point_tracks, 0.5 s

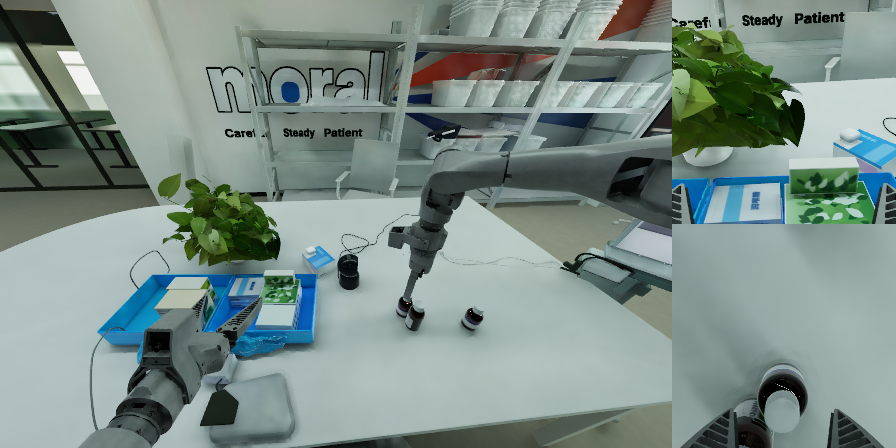R 235 203 653, -2 83 55, 48 -48 73, 60. L -247 185 488, -2 -25 97, 100 3 3, 119. Base. Camera 658, 1 -83 -55
0: (418.6, 260.0, 0.587)
1: (406.8, 296.8, 0.624)
2: (412.2, 279.2, 0.682)
10: (201.4, 342.1, 0.372)
11: (261.9, 301.9, 0.490)
12: (202.9, 300.7, 0.486)
base: (0.000, 0.000, 0.000)

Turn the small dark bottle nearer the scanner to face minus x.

0: (416.3, 268.2, 0.605)
1: (406.6, 298.7, 0.657)
2: (409.3, 289.9, 0.686)
10: (201.4, 342.2, 0.372)
11: (261.9, 301.9, 0.490)
12: (202.9, 300.8, 0.486)
